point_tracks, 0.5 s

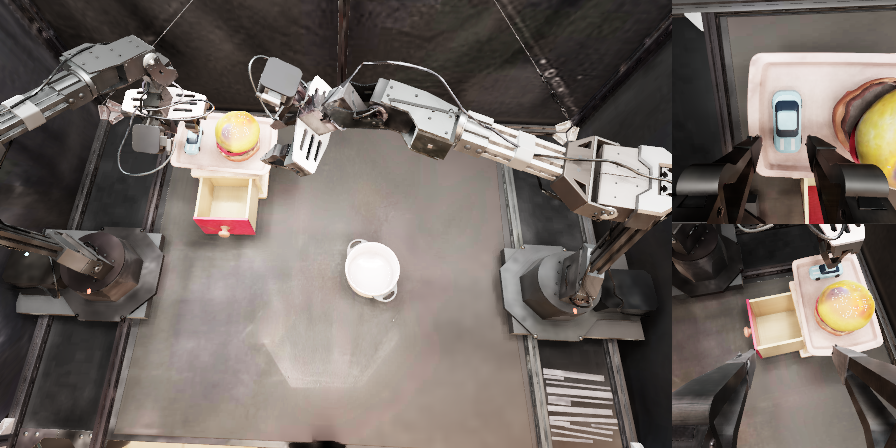R -107 -135 647, -76 9 64, 19 -91 36, 58. L -316 -197 828, -3 33 94, 100 8 0, 39. Camera 871, 2 -37 -93
0: (325.0, 122.4, 0.570)
1: (264.4, 161.9, 0.633)
2: (276.5, 121.9, 0.661)
10: (162.9, 93.0, 0.715)
11: (198.9, 131.1, 0.828)
12: (170.9, 128.8, 0.828)

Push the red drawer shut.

0: (325.0, 122.3, 0.570)
1: (264.3, 161.8, 0.633)
2: (276.5, 121.5, 0.661)
10: (162.4, 90.4, 0.710)
11: (199.0, 128.4, 0.824)
12: (171.3, 126.1, 0.824)
